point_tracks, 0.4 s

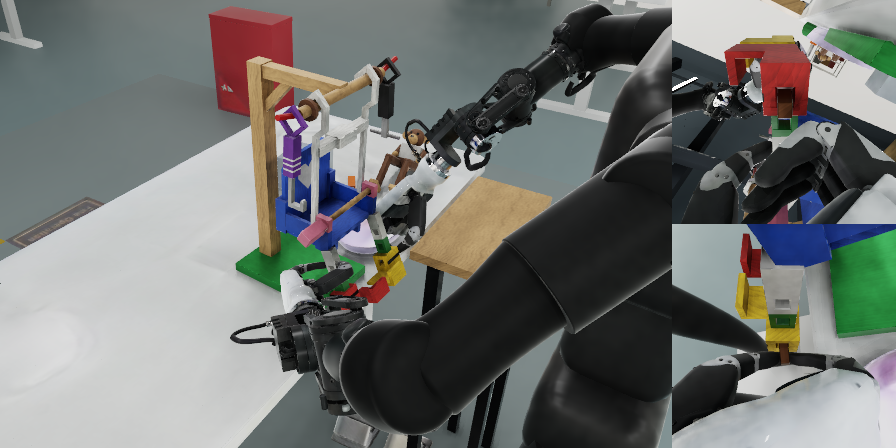R 101 48 1081, -14 97 -19, -75 3 66, 7, tips -4 115 201, -6 147 204, -16 119 142, -33 121 143, -50 129 144. L -3 61 960, 51 -59 63, -76 3 65, 20, tips 40 111 198, 44 155 201, 41 120 137, 59 124 134, 77 131 132. Camera 686, 1 -84 -55
0: (402.6, 185.3, 1.105)
1: (401.1, 252.0, 1.072)
2: (388.2, 251.9, 1.090)
3: (-0.004, 0.115, 0.201)
4: (-0.006, 0.147, 0.204)
5: (-0.016, 0.119, 0.142)
6: (-0.033, 0.121, 0.143)
7: (-0.050, 0.129, 0.144)
10: (290.8, 317.4, 0.885)
11: (324.4, 263.9, 0.973)
12: (344.1, 264.1, 0.947)
13: (0.040, 0.111, 0.198)
14: (0.044, 0.155, 0.201)
15: (0.041, 0.120, 0.137)
16: (0.059, 0.124, 0.134)
17: (0.077, 0.131, 0.132)

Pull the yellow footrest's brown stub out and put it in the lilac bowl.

0: (405.6, 183.3, 1.111)
1: (402.3, 249.5, 1.081)
2: (392.9, 249.5, 1.094)
4: (-0.006, 0.148, 0.204)
6: (-0.033, 0.122, 0.143)
10: (291.0, 318.1, 0.885)
11: (329.4, 264.6, 0.967)
12: (339.3, 264.7, 0.954)
